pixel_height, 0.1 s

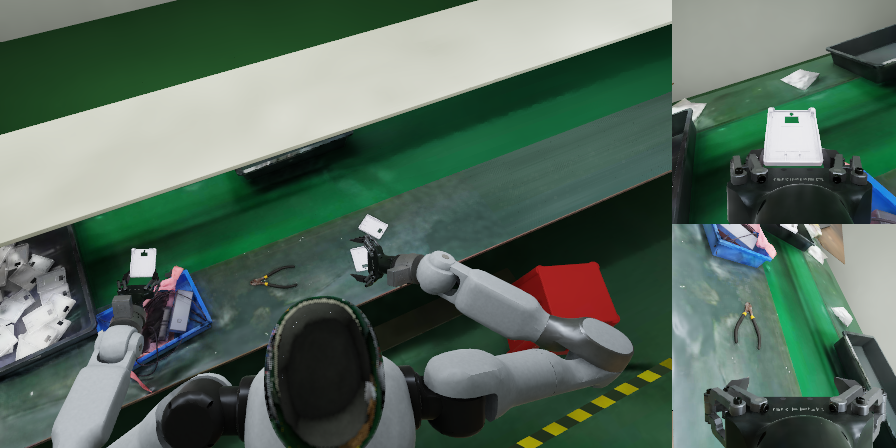R 35 1062 512, -70 57 44, -5 -64 77, 101. L -586 1117 495, -21 45 87, 97 21 12, 67. Camera 1281, 0 86 51, 100 0 0

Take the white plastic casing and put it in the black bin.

R350257219500500500501 L131272164499487495459
